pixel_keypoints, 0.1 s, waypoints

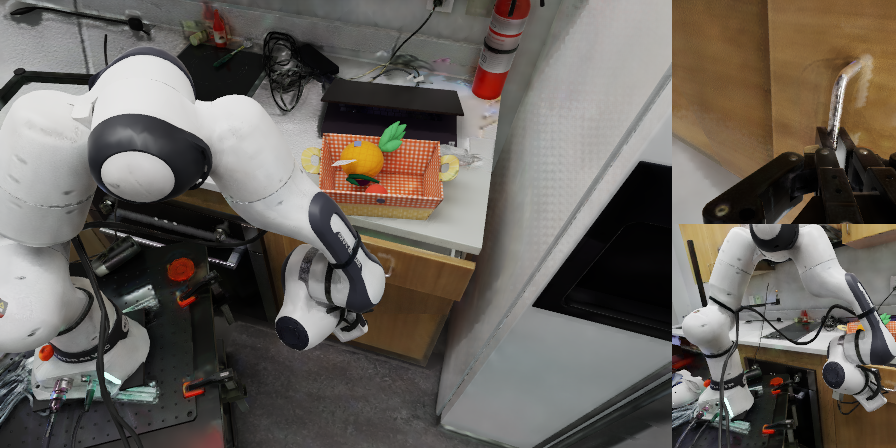R 78 112 1053, 44 -21 87, 17 -93 -32, 9. Camera 985, 0 -61 -79

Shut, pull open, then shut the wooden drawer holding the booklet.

R519569530538552526539540529
